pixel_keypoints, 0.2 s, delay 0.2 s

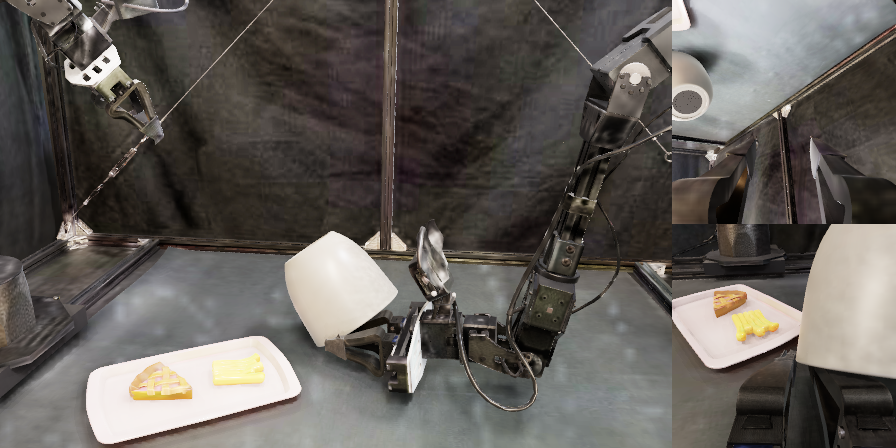R 0 138 716, -95 -2 31, 30 -30 91, 5. L -241 -124 769, 51 59 62, -54 -35 77, 39. Camera 392, 0 -95 -31

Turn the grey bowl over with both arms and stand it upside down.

R601692506500685510504673504 L237255509303351509320364505
